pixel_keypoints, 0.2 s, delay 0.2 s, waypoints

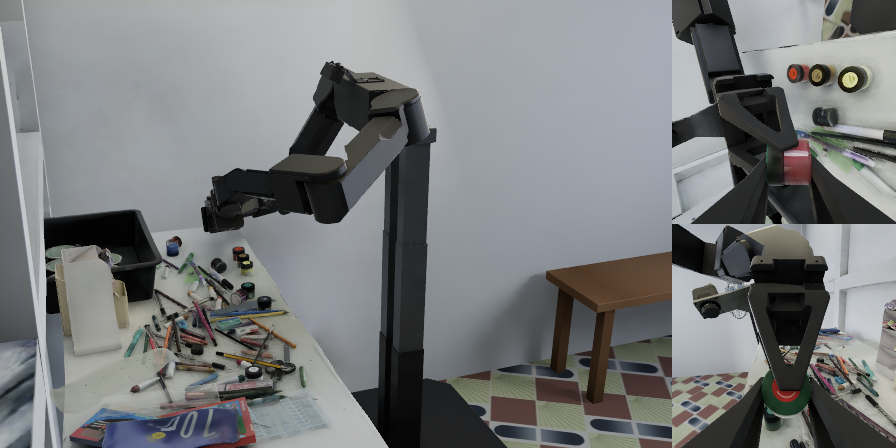R -273 -6 1921, 26 14 -96, -96 14 -24, 33. L -271 -6 1908, -17 37 91, 22 92 -34, 29. Base. Camera 806, 0 -94 -34

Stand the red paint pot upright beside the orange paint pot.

R386487500400494499383499501 L393468500393514499389480501 B500500500
